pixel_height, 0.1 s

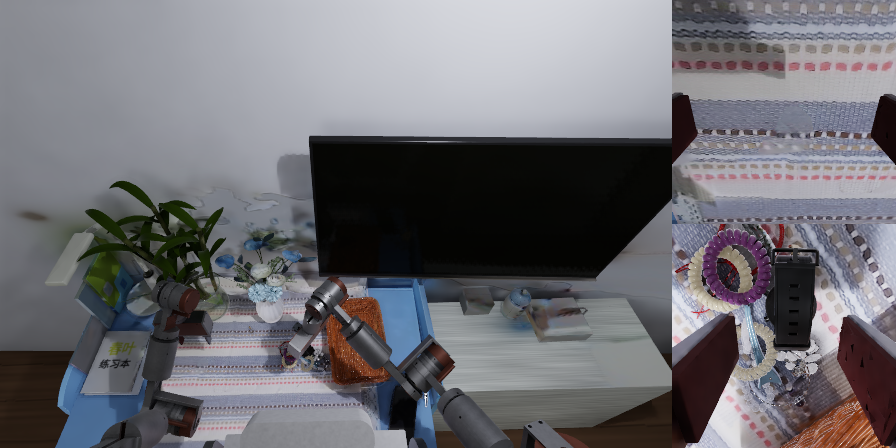R -112 1131 489, -17 98 12, 58 0 82, 46. L -481 1136 503, 0 100 -1, 100 0 0, 84. Camera 1222, -1 75 67, 100 1 0

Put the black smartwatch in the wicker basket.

R306343077500500500499 L195340086
